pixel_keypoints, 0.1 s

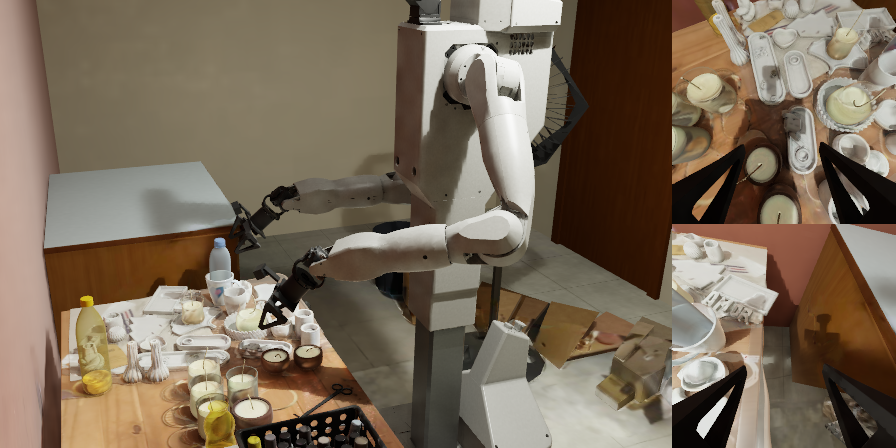R -321 60 2246, -74 66 9, -31 -46 83, 89. L -174 236 1786, -64 68 36, 17 -33 93, 87. Base. Camera 958, 0 -94 -34

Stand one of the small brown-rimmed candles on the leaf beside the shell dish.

R428491500403540502397517498 L473598497449629500437659496 B500500500
